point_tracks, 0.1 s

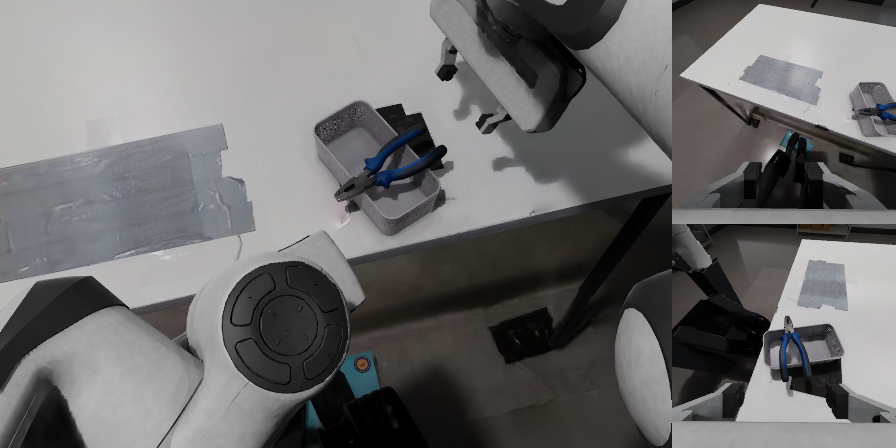R 147 -144 846, -40 63 67, -46 -77 44, 71. L -93 90 665, -24 13 96, 81 -51 27, 37. Camera 837, 0 -47 -88
0: (527.3, 8.4, 0.766)
1: (489.2, 124.6, 0.826)
2: (445.3, 68.3, 0.867)
10: (248.1, 325.7, 0.550)
11: (257.9, 308.3, 0.673)
12: (203.2, 343.5, 0.658)

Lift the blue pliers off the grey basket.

0: (521.7, 2.1, 0.783)
1: (486.8, 118.4, 0.840)
2: (438.0, 62.9, 0.879)
10: (248.3, 325.7, 0.550)
11: (258.0, 308.2, 0.673)
12: (202.9, 343.6, 0.657)
